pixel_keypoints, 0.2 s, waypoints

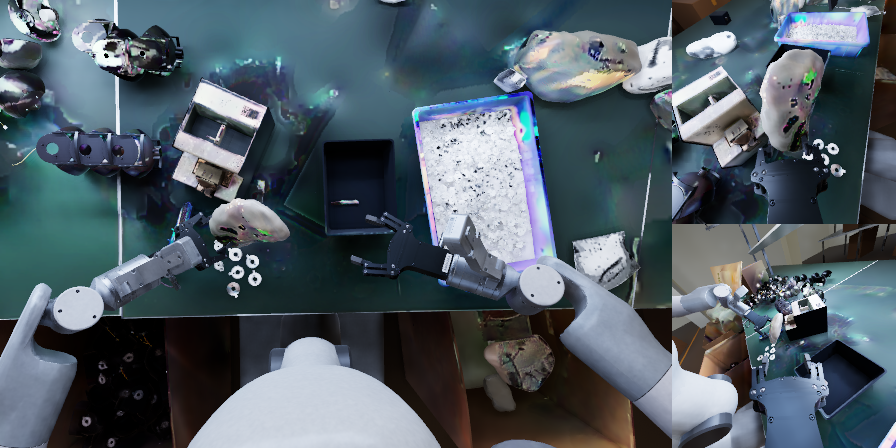R 51 28 664, -93 -28 24, 35 -88 32, 66. L -218 17 755, 60 -42 68, 48 87 11, 52. Camera 877, 6 1 -100

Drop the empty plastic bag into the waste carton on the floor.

R593573508512568488533497503 L357554508418514487409491491
